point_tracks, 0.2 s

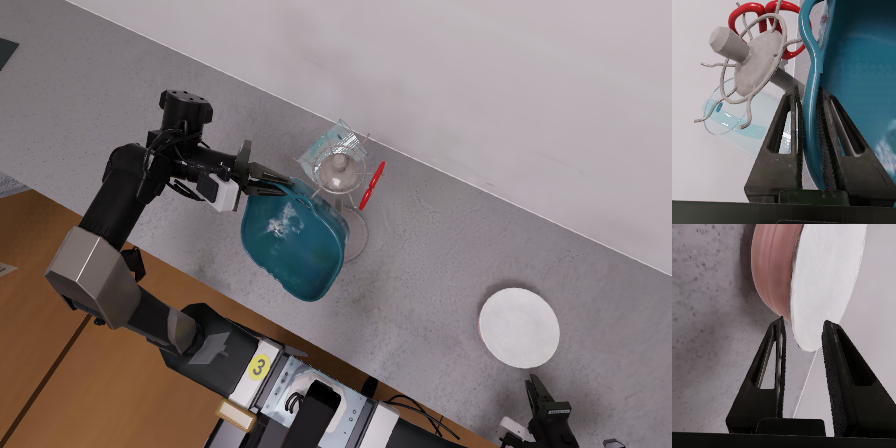R 405 331 817, -5 -64 77, -1 -77 -64, 21. L -87 -62 647, 94 23 26, -32 87 39, 8. Camera 990, 0 -30 -95
0: (560.9, 447.0, 0.725)
1: (529.6, 389.6, 0.830)
2: (535.8, 379.4, 0.803)
10: (207.6, 166.9, 0.616)
11: (280.5, 194.1, 0.653)
12: (285.1, 178.4, 0.642)

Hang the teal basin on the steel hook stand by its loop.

0: (560.9, 446.9, 0.725)
1: (529.5, 389.7, 0.830)
2: (535.9, 379.2, 0.803)
10: (211.9, 164.5, 0.621)
11: (284.8, 188.9, 0.657)
12: (288.0, 177.9, 0.649)
